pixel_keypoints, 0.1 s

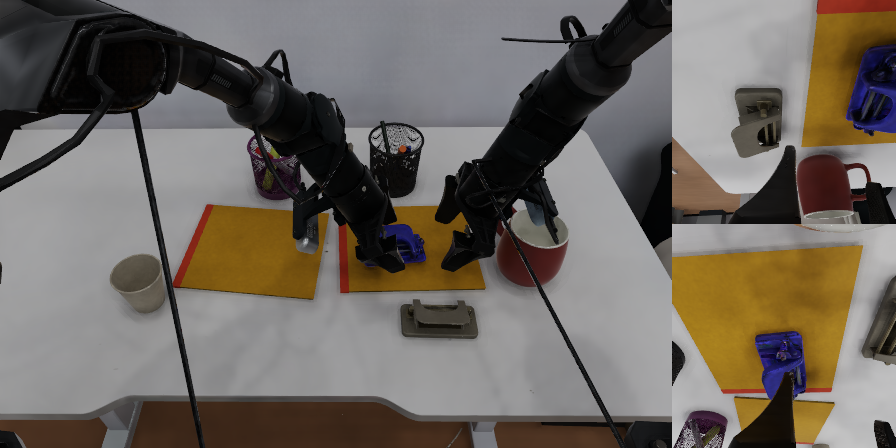R 155 21 690, -33 63 70, -4 74 -68, 79. L 74 22 692, 50 58 65, -4 -73 68, 78. Camera 603, -1 -70 -71

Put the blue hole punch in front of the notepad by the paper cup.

R627390545587454538601530534 L498411533533458533543535530
